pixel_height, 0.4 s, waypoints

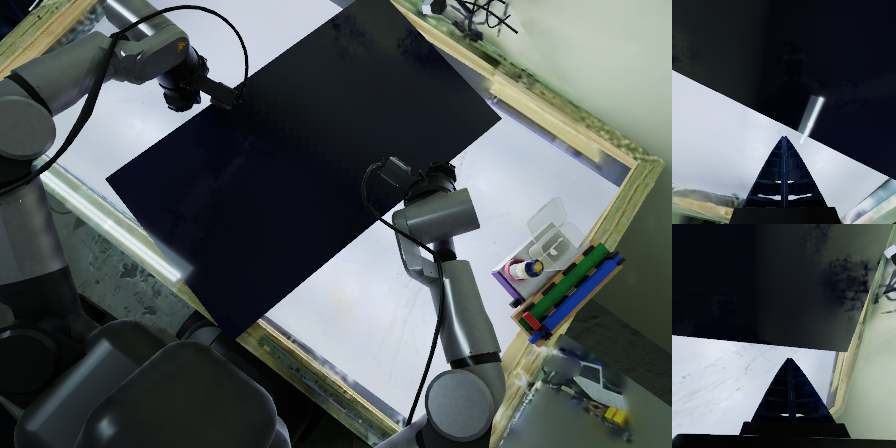R 238 865 271, 22 85 48, 45 -53 72, 0. L -279 892 466, 2 100 9, -36 9 -93, 0. Camera 927, 4 98 20, 100 -4 0

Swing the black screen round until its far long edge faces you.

R433183061500500500500 L195107021496503500500
